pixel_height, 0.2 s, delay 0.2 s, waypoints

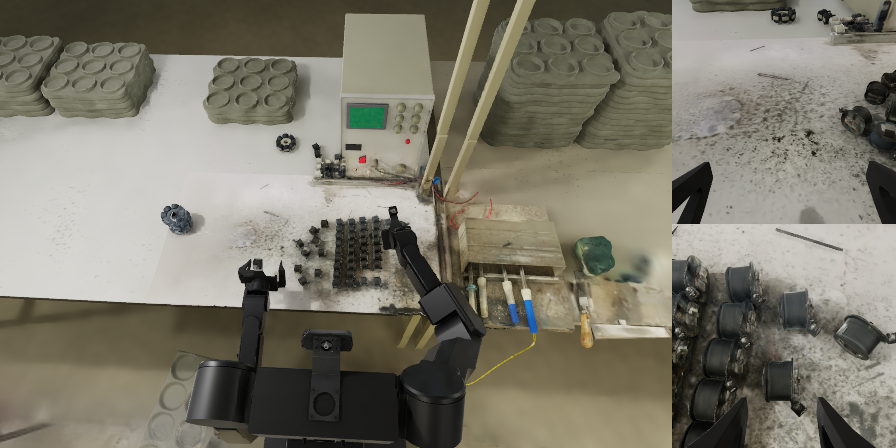R 177 1216 680, -10 83 55, 98 -1 19, 42. L -248 1175 557, 3 32 95, 100 2 -4, 99. Camera 1268, -1 86 52, 100 1 0

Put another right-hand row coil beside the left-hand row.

R390236031500500500505
